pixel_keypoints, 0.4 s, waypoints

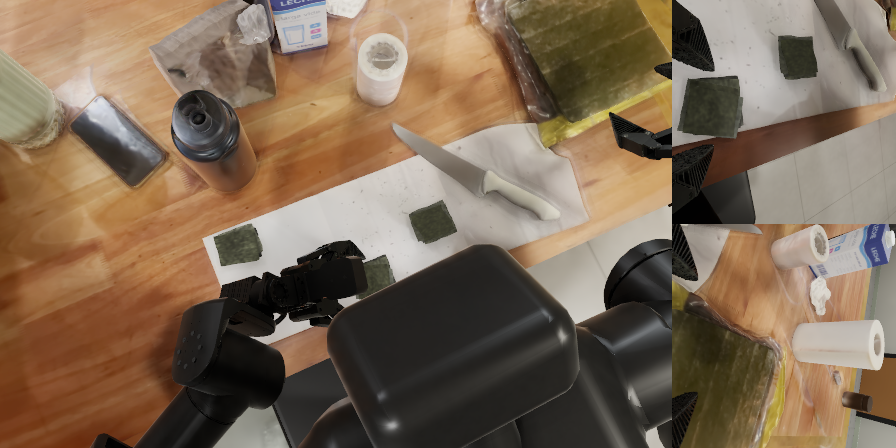R 410 -195 905, -56 -49 67, 72 -69 10, 95. L 51 90 990, 62 -2 78, 21 97 -14, 69. Camera 1020, 0 -15 -99

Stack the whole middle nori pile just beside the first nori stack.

L490595520543622519532548518
